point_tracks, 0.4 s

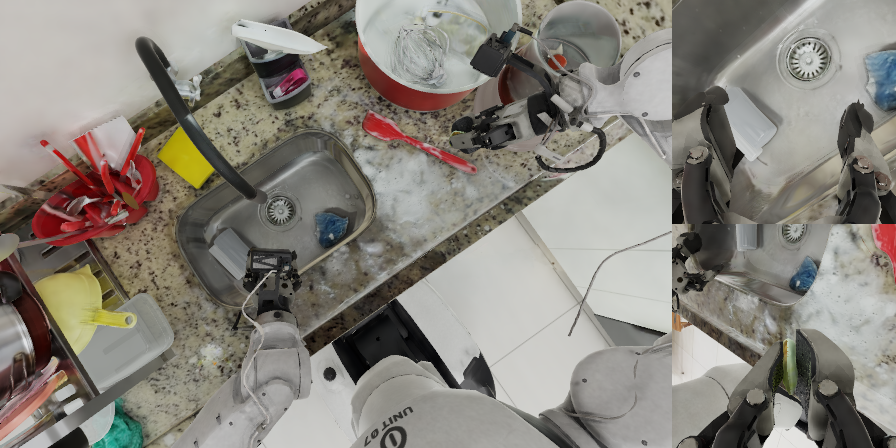R 193 -134 549, -72 13 68, 49 -60 63, 7. L -132 66 711, -16 -71 69, 97 4 26, 71. Camera 937, 0 -6 -100
0: (540.0, 114.0, 0.467)
1: (453.6, 144.2, 0.540)
2: (458.1, 136.8, 0.557)
10: (274.3, 306.4, 0.628)
11: (294.1, 256.2, 0.723)
12: (250.0, 255.6, 0.699)

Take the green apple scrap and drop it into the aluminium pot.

0: (573.1, 92.3, 0.455)
1: (480.9, 120.7, 0.535)
2: (484.4, 115.0, 0.546)
10: (271.8, 299.2, 0.650)
11: (285.7, 250.6, 0.746)
12: (242.1, 256.1, 0.721)
